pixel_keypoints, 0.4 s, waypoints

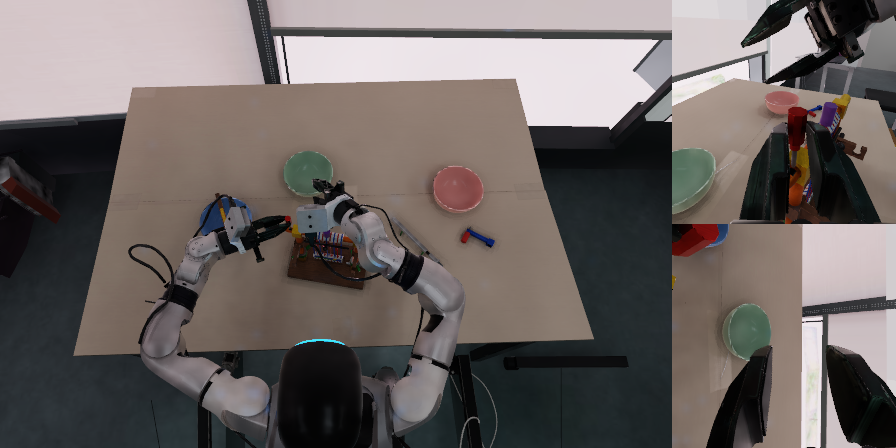R -40 -66 901, -54 -43 73, -3 -85 -52, 33. L -106 -4 904, 93 -33 15, 36 84 -40, 11. Camera 1077, 0 -39 -92

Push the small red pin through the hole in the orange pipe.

R513489501481471503480432499 L393528507450505509447493504
